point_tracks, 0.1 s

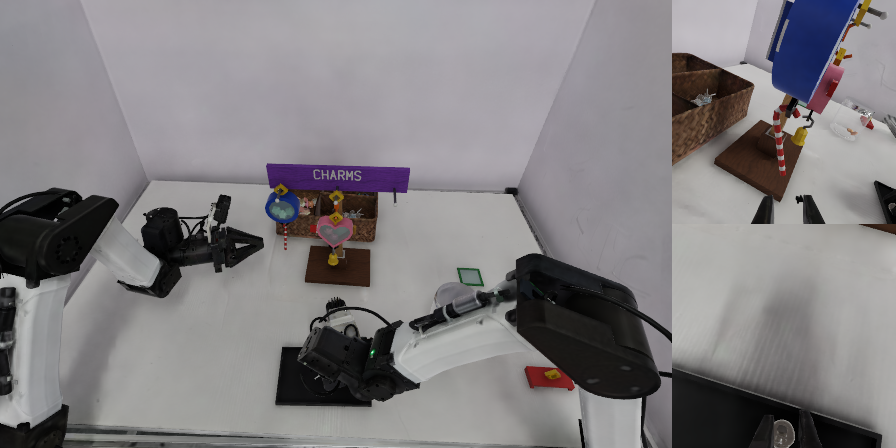R 9 250 732, -19 14 97, 96 -18 21, 12. L -168 40 809, 97 -12 23, 26 36 -90, 16. Camera 691, 2 -74 -67
0: (355.2, 368.6, 0.615)
1: (332.3, 356.1, 0.729)
2: (348.5, 351.9, 0.735)
10: (197.7, 250.8, 0.782)
11: (257.6, 246.5, 0.793)
12: (256.4, 239.6, 0.826)

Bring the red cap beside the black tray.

0: (357.0, 359.9, 0.596)
1: (334.5, 348.4, 0.710)
2: (349.2, 344.7, 0.715)
10: (197.7, 250.7, 0.782)
11: (257.6, 246.4, 0.793)
12: (256.4, 239.6, 0.826)
